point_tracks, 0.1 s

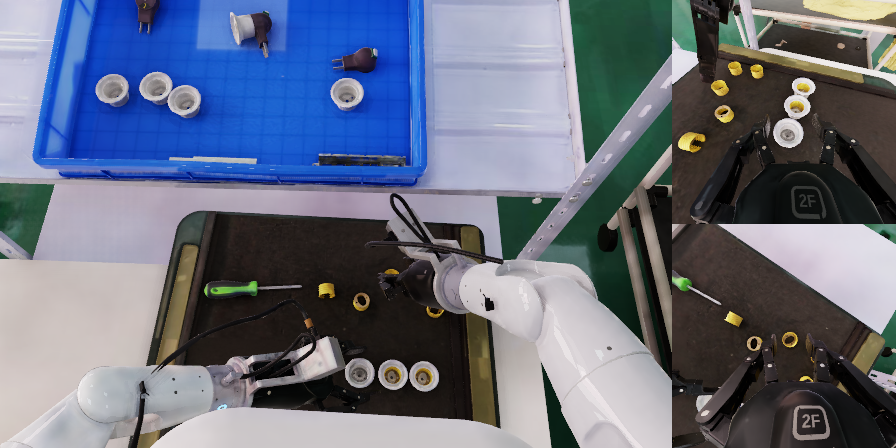R 102 79 1007, -27 0 96, 84 -49 23, 43. L 53 238 951, 79 5 62, 29 85 -44, 65. Camera 1033, 0 -43 -90
0: (424.5, 276.1, 0.892)
1: (380.2, 279.3, 1.000)
2: (410.2, 260.4, 1.015)
10: (308.2, 379.0, 0.877)
11: (377.0, 396.5, 0.932)
12: (360.5, 345.9, 0.969)

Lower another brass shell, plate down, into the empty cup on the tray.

0: (418.9, 279.5, 0.894)
1: (378.0, 278.1, 1.005)
2: (410.5, 263.6, 1.017)
10: (302.5, 366.1, 0.826)
11: (374.7, 385.4, 0.883)
12: (357.8, 332.1, 0.920)
